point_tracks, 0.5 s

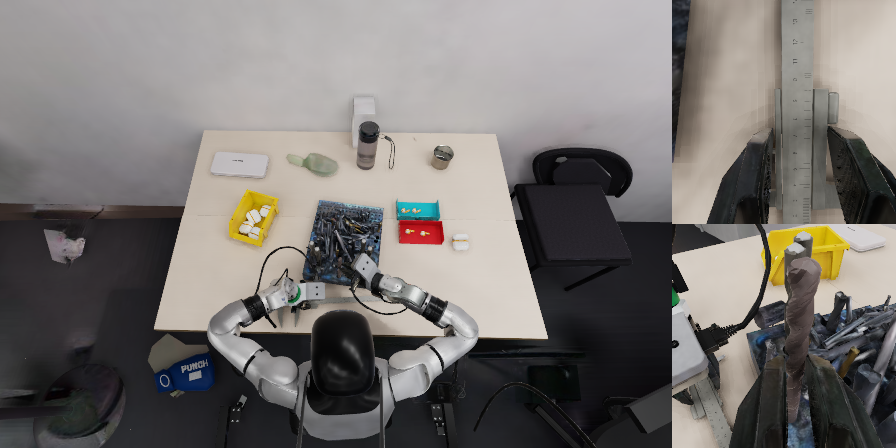R 17 122 976, -82 -29 50, 51 -76 40, 11. L -85 244 1067, 37 40 84, 5 89 -45, 29. Camera 1076, -1 -45 -89
0: (378.9, 282.3, 0.915)
1: (339.2, 271.1, 0.969)
2: (344.8, 262.3, 0.982)
10: (290.4, 292.8, 0.966)
11: (309.1, 309.7, 1.056)
12: (308.8, 294.1, 1.078)

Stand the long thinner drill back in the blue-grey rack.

0: (378.0, 284.0, 0.928)
1: (339.9, 271.4, 0.984)
2: (343.4, 265.8, 0.992)
10: (290.4, 292.9, 0.966)
11: (309.0, 305.0, 1.062)
12: (308.9, 298.6, 1.071)
